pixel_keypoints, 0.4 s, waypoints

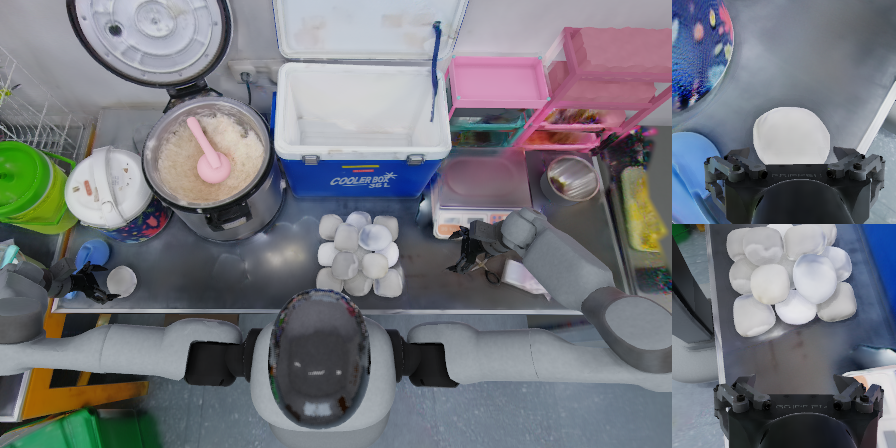R 332 89 1165, -35 25 91, 18 -93 32, 92. L -714 188 1265, 27 13 95, 57 78 -27, 101. Camera 1308, 1 -33 -94

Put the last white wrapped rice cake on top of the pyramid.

R637533500609570501612520499 L256587520295611518279562519
